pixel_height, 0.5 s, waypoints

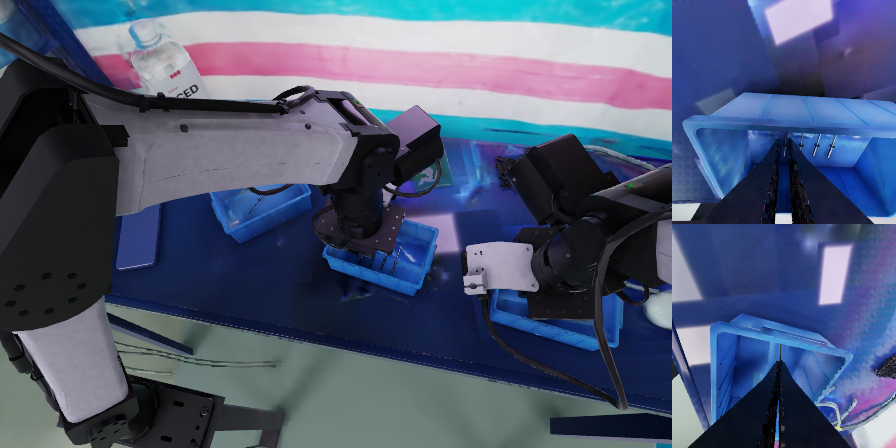R 198 515 161, 2 99 11, 6 -11 99, 3. L -19 532 234, -1 100 -1, 94 1 -34, 11. Camera 550, -10 88 46, 99 11 0

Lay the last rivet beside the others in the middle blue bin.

R518263110498574503497 L314202109511509495499
